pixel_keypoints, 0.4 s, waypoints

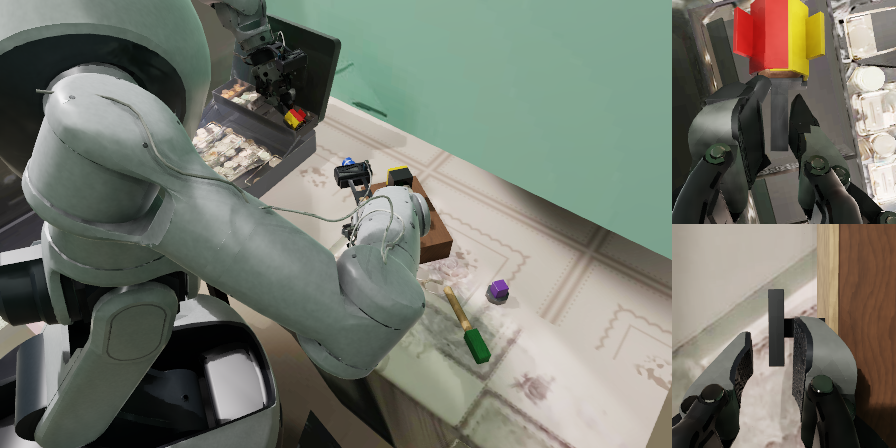R 51 7 1063, -18 5 98, 96 -21 18, 23. L -127 -282 1255, 38 88 30, -77 48 -43, 10. Camera 844, 0 -67 -74

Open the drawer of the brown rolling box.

R540503500520510502532505499 L428257501441334499455323504
